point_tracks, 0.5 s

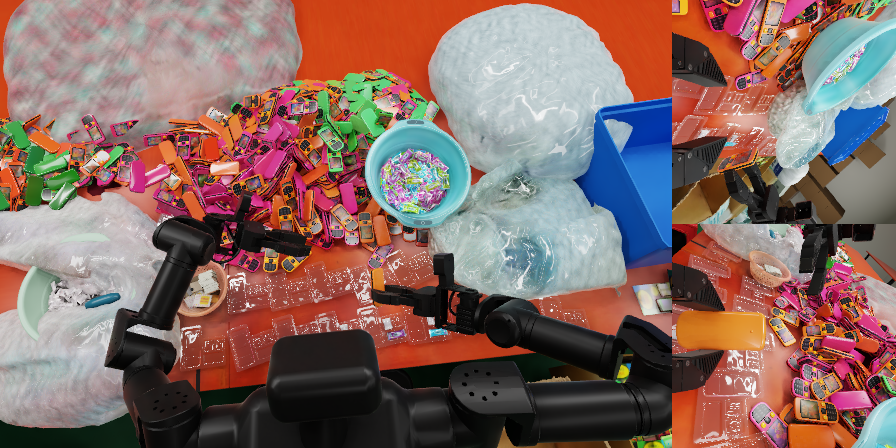R 118 180 1110, -73 -4 68, 68 -10 73, 44. L -82 58 1133, 92 18 36, 27 38 -89, 57. Camera 1261, -2 -40 -92
0: (419.8, 299.5, 1.028)
1: (373.0, 294.8, 1.087)
2: (387.6, 289.7, 1.133)
10: (261.9, 237.8, 1.090)
11: (308.5, 251.8, 1.098)
12: (302.6, 239.7, 1.167)

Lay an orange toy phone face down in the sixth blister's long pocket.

0: (428.0, 311.6, 1.036)
1: (404.4, 313.5, 1.146)
2: (411.0, 312.4, 1.152)
10: (276.9, 239.1, 1.094)
11: (311.3, 256.6, 1.173)
12: (294.4, 239.1, 1.216)
